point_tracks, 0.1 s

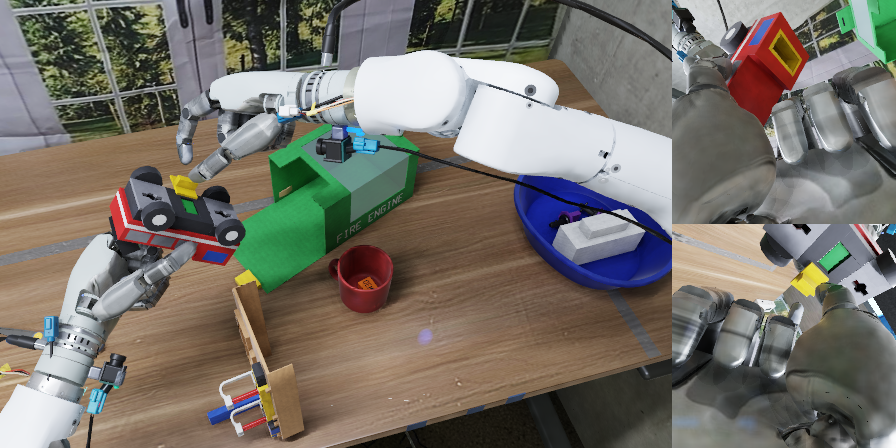R -160 -63 650, -57 73 37, 42 65 -63, 20, tips -55 -147 232, -52 -176 233, -23 -143 136, -2 -144 133, 17 -151 126. L -168 15 662, 96 -27 8, -24 -59 77, 45, tips -80 139 220, -88 205 222, -45 148 126, -24 150 123, -4 157 116. Camera 852, 0 -61 -79
0: (248.0, 77.8, 0.606)
1: (187.6, 156.7, 0.663)
2: (197.2, 177.7, 0.638)
3: (-0.055, -0.147, 0.232)
4: (-0.052, -0.176, 0.233)
5: (-0.023, -0.143, 0.136)
6: (-0.002, -0.144, 0.133)
7: (0.017, -0.151, 0.126)
10: (81.9, 266.9, 0.653)
11: (186.2, 220.2, 0.688)
12: (188.5, 255.4, 0.637)
13: (-0.080, 0.139, 0.220)
14: (-0.088, 0.205, 0.222)
15: (-0.045, 0.148, 0.126)
16: (-0.024, 0.150, 0.123)
17: (-0.004, 0.157, 0.116)

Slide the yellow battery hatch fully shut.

0: (243.4, 87.0, 0.610)
1: (184.0, 165.2, 0.666)
2: (193.1, 185.6, 0.642)
10: (82.1, 267.0, 0.653)
11: (187.1, 230.7, 0.672)
12: (188.0, 244.1, 0.653)
13: (-0.080, 0.138, 0.220)
14: (-0.088, 0.204, 0.222)
